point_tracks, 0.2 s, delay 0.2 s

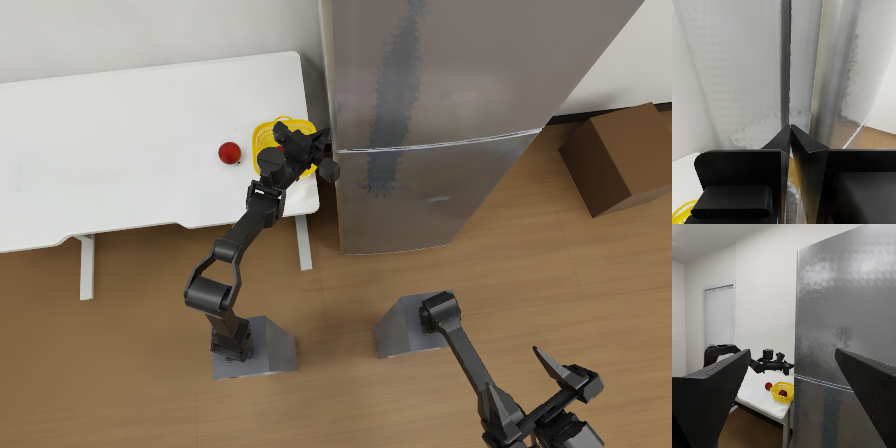R 265 218 631, -55 -83 -2, 82 -55 13, 86. L -23 -217 1011, 64 -71 29, 77 60 -23, 0. Camera 1224, 0 -32 -95
0: (559.7, 438.4, 0.633)
1: (487.5, 393.0, 0.624)
2: (542.7, 350.3, 0.638)
10: (292.3, 166.2, 0.976)
11: (329.5, 134.6, 1.009)
12: (323.1, 129.9, 1.013)

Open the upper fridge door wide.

0: (559.7, 438.5, 0.633)
1: (487.5, 393.1, 0.625)
2: (542.7, 350.4, 0.638)
10: (295.6, 164.9, 0.976)
11: (333.1, 133.7, 1.009)
12: (326.8, 129.0, 1.013)
